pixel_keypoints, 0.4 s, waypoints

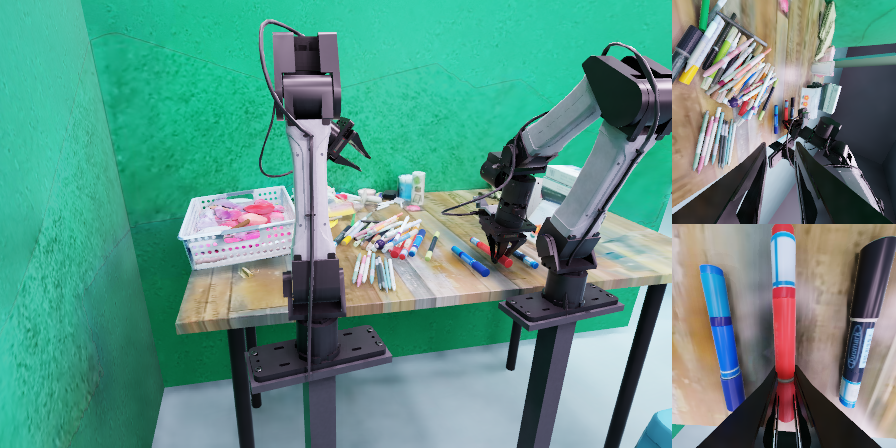R 360 72 955, -5 87 49, 97 -8 24, 16. L 54 -139 953, 73 52 44, 61 -79 -7, 31. Camera 421, -1 -94 -35

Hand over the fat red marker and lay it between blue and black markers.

R676481500659554501667552497 L484357500532391500516422500
